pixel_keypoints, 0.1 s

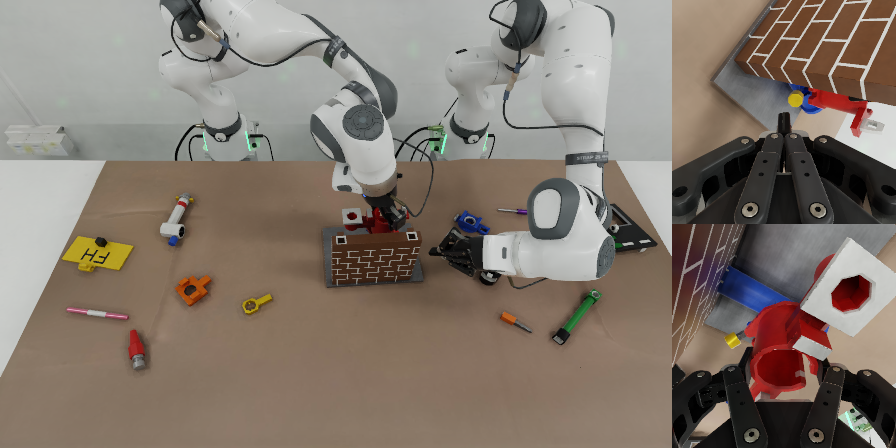R 117 -14 956, 20 46 87, -58 -66 48, 60. L 229 63 921, -63 3 78, -51 -77 -39, 0. Camera 876, 1 -60 -80

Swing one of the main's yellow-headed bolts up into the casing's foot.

R542451500553498511543481490 L645543500
